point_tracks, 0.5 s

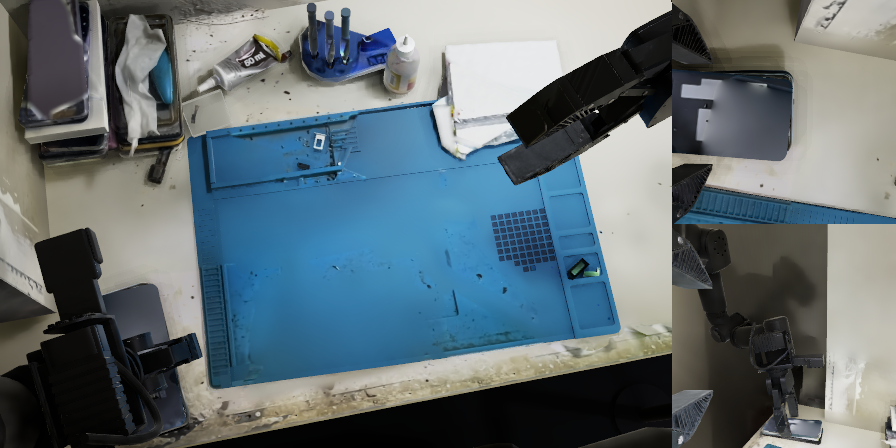R 123 -48 586, -88 48 1, 13 22 97, 89. L -205 146 833, -8 11 99, 95 -31 11, 89. Camera 852, 0 -29 -96
0: (647.5, 79.7, 0.585)
1: (509.9, 134.0, 0.534)
2: (498.7, 178.7, 0.639)
10: (117.4, 372.8, 0.714)
11: (189.5, 346.8, 0.839)
12: (88.2, 380.8, 0.827)

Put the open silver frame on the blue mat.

0: (647.5, 79.8, 0.586)
1: (509.9, 134.2, 0.534)
2: (498.7, 178.7, 0.639)
10: (117.6, 371.9, 0.715)
11: (178.7, 349.9, 0.839)
12: (97.8, 377.0, 0.829)
